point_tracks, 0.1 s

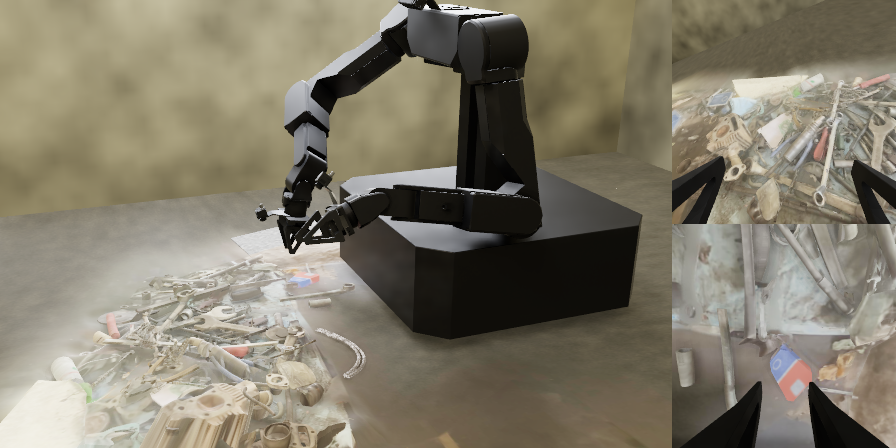R -119 60 2066, -15 95 28, -35 -32 88, 37. L -64 29 1630, -87 45 -19, -22 -2 97, 99. Camera 876, 0 -94 -34
0: (296.5, 203.1, 2.032)
1: (293.5, 250.8, 2.041)
2: (287.1, 243.3, 2.091)
10: (355.4, 212.2, 1.652)
11: (299.7, 237.1, 1.688)
12: (310.4, 239.5, 1.572)

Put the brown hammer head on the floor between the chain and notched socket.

0: (292.9, 200.4, 2.042)
1: (289.3, 247.9, 2.050)
2: (283.1, 240.3, 2.101)
10: (355.7, 211.6, 1.650)
11: (299.8, 236.5, 1.685)
12: (310.6, 238.9, 1.569)
